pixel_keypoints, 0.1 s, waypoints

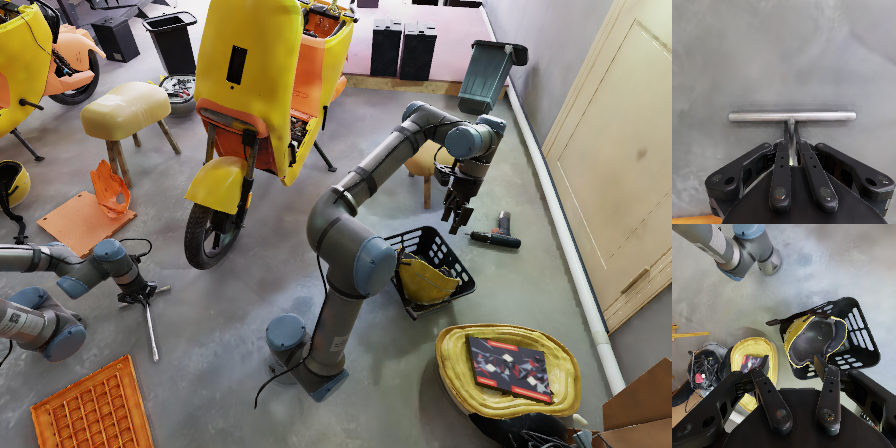R 331 6 1107, -22 85 48, -5 -50 87, 70. L -689 285 1361, 0 67 74, 89 -34 31, 10. Camera 1210, 0 -67 -74

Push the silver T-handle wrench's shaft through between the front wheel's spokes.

R627449499617516496607491503 L294583482310608482305612485
